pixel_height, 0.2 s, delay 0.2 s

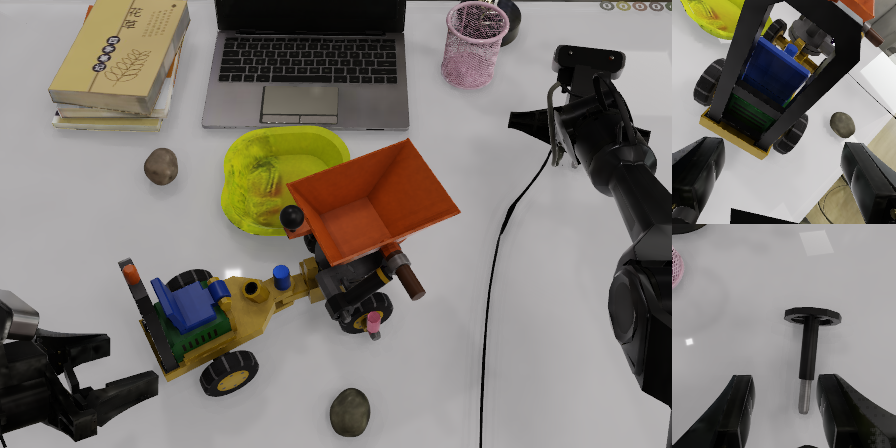R 306 668 601, 23 74 63, 96 -7 -26, 39. L -205 610 253, 73 49 48, 68 -43 -59, 75. Camera 726, 0 83 56, 100 0 0

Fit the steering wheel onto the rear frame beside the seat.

R582134050506507505501 L119365117500500500500
